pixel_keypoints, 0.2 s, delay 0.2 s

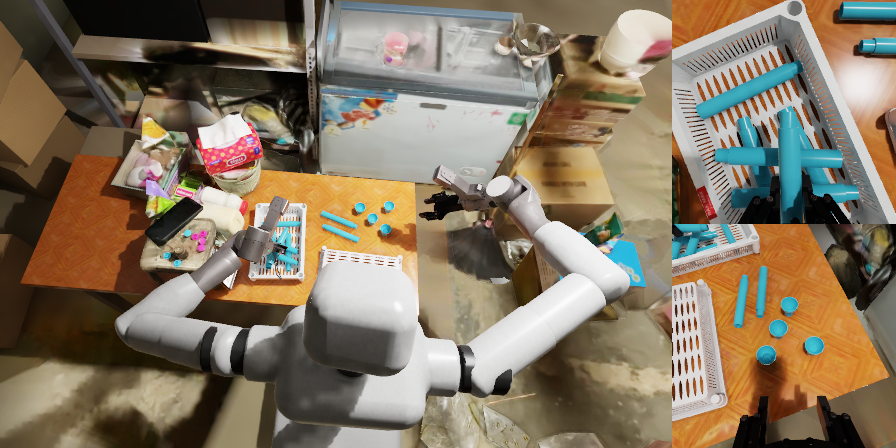R 277 -48 1242, -63 12 77, 38 -82 44, 45. L -185 72 1299, 14 9 99, 93 33 -16, 18. Camera 1257, 1 -46 -89

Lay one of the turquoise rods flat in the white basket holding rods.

R623467500586489500592464500 L427522508445530506438524505
